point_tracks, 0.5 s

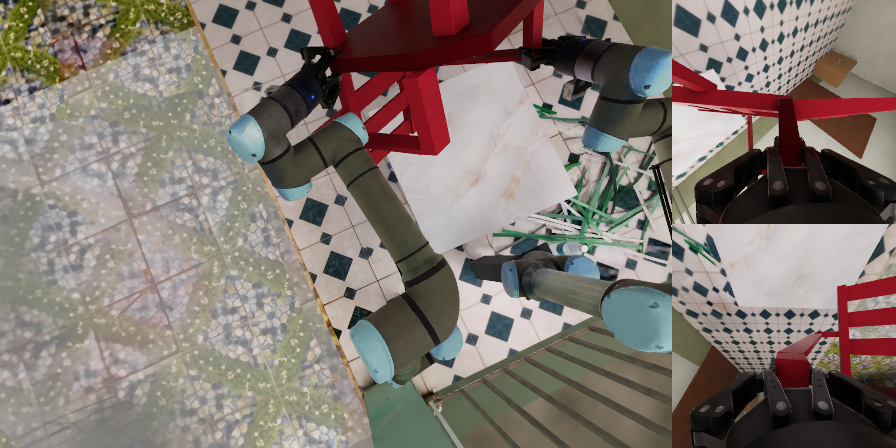R 492 -445 818, -27 -57 77, -91 41 -2, 45. L 6 -364 724, 55 -71 43, -33 -66 -68, 32. Camera 1197, 0 -10 -99
0: (570.0, 55.9, 0.726)
1: (542.2, 42.6, 0.819)
2: (518.9, 53.0, 0.818)
10: (307.2, 89.8, 0.672)
11: (335.0, 49.2, 0.706)
12: (342.4, 72.3, 0.741)

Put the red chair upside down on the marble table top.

0: (569.7, 63.1, 0.749)
1: (537.1, 48.3, 0.835)
2: (528.1, 51.6, 0.834)
10: (316.5, 77.6, 0.664)
11: (347.7, 42.8, 0.703)
12: (349.5, 52.2, 0.718)
